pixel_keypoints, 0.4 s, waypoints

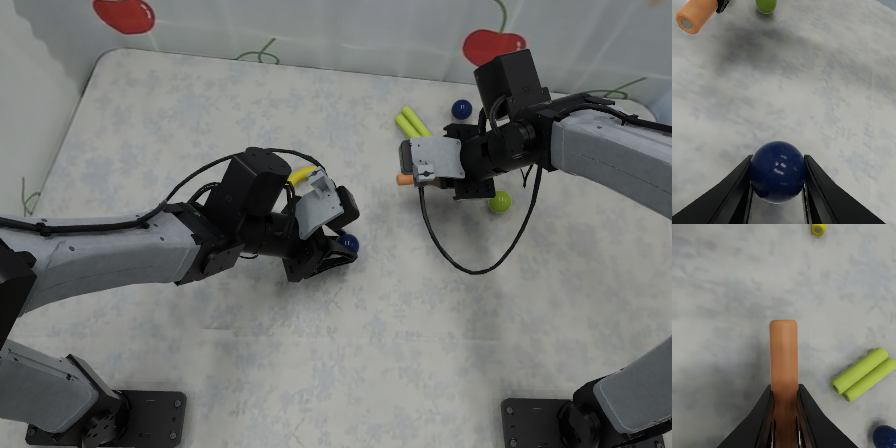R 144 -71 713, -45 15 88, -11 -99 11, 16. L 11 32 677, 79 16 60, 29 76 -58, 34. Camera 696, -1 -40 -92

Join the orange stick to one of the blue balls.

R650452492585484485579467473 L444525553518551556513534526
